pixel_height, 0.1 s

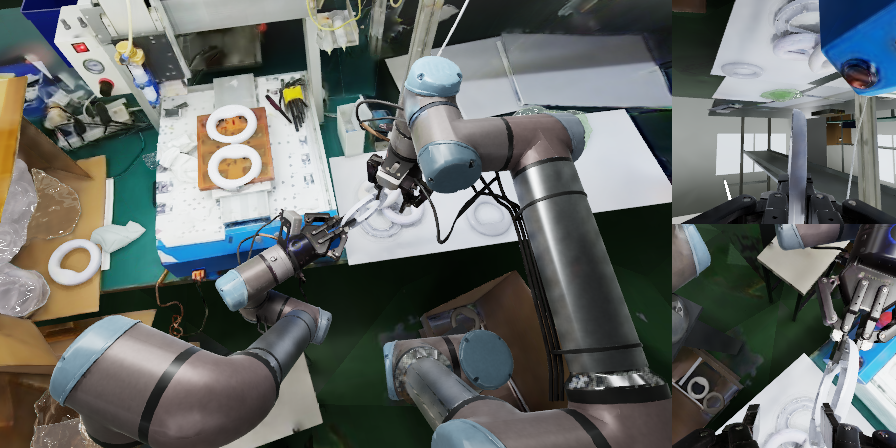R 119 702 383, -8 99 -11, -84 0 55, 52. L 28 784 376, 80 12 59, -60 -3 80, 13. Camera 1033, 0 91 42, 100 0 0

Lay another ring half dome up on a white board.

R392200331500500500501 L348220251550507538487
